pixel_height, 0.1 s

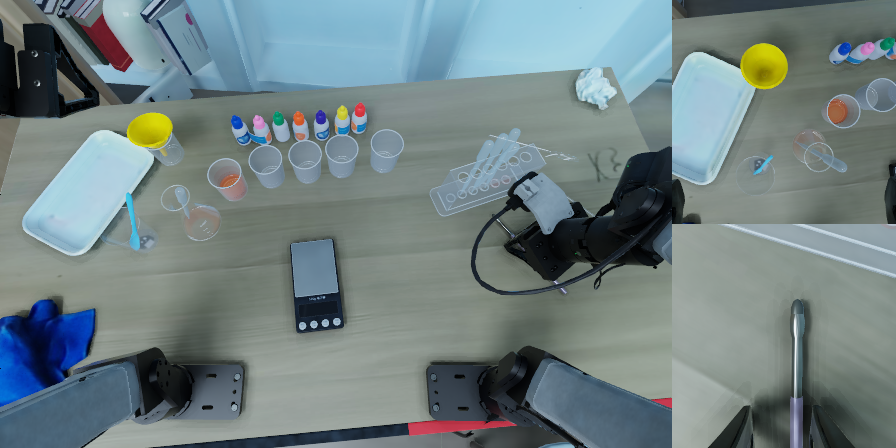R 284 536 161, -22 94 27, 81 2 59, 29. L -281 260 220, 3 90 43, 100 -2 -1, 98. Camera 553, -1 94 34, 100 1 0

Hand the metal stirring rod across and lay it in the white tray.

R520241014499502498499
